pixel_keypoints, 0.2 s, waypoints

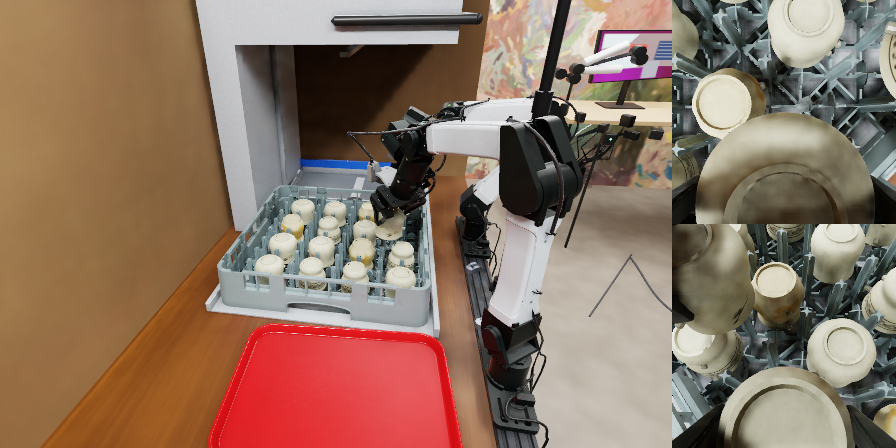R 169 -83 1010, -52 85 -6, -63 -34 70, 54. L 131 -18 914, -20 62 76, 83 -31 47, 72. Camera 624, -2 -87 -49

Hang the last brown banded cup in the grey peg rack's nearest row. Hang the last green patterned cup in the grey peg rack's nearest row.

R602398528576448548568441519 L582429550570470539555480560
